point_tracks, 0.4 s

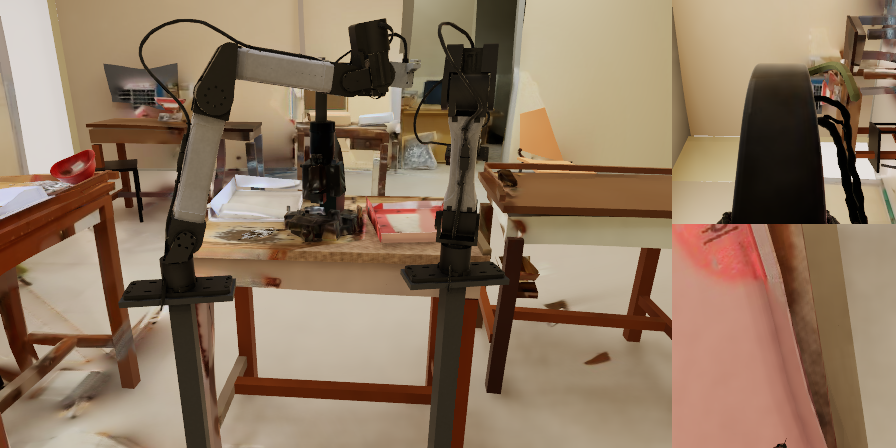R 331 -106 1210, 8 83 54, 96 9 -28, 0. L 70 -357 1093, -9 -35 93, -3 94 35, 25. Camera 413, 0 -95 -31
0: (468.0, 139.3, 1.145)
1: (460.7, 182.6, 1.213)
2: (468.7, 183.1, 1.207)
10: (374.6, 72.8, 0.981)
11: (365.7, 80.4, 1.100)
12: (366.7, 60.1, 1.085)

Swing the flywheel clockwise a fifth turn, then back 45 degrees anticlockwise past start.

0: (468.0, 139.4, 1.145)
1: (460.8, 182.6, 1.213)
2: (468.8, 183.1, 1.208)
10: (374.6, 71.9, 0.981)
11: (365.2, 83.1, 1.103)
12: (366.5, 56.5, 1.083)
